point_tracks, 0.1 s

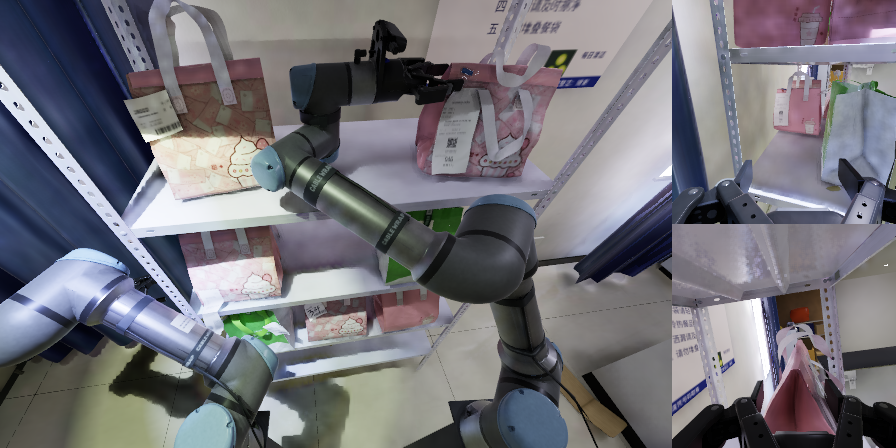R 234 -298 542, 98 -13 13, 18 80 -58, 66. L -635 242 1000, 90 -16 40, 40 66 -64, 88. Camera 1140, 1 -69 -72
0: (395.1, 80.8, 0.527)
1: (443.0, 67.3, 0.567)
2: (461.2, 87.7, 0.518)
10: (127.0, 297.4, 0.952)
11: (166.0, 300.8, 0.966)
12: (166.1, 277.5, 1.034)

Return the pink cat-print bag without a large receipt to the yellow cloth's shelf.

0: (372.4, 86.7, 0.509)
1: (415.0, 64.7, 0.556)
2: (438.6, 85.8, 0.513)
